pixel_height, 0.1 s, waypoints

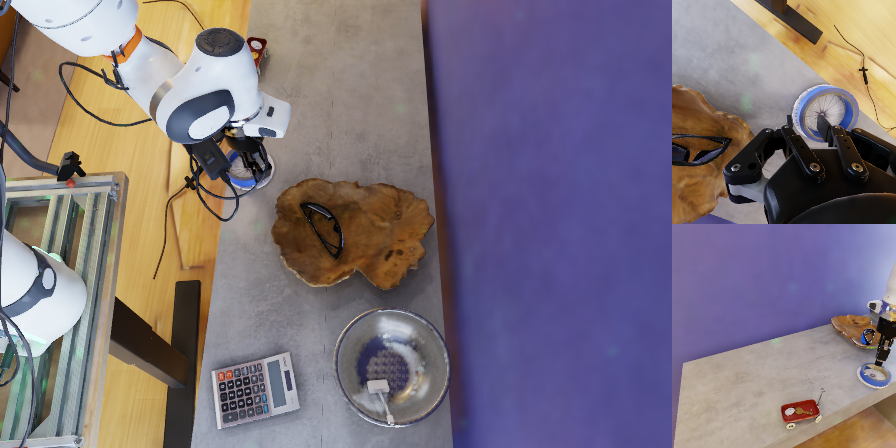R -172 883 574, -1 100 0, -56 0 83, 42. Camera 937, 0 89 45, 100 0 0

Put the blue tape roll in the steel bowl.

R255173041500500500501
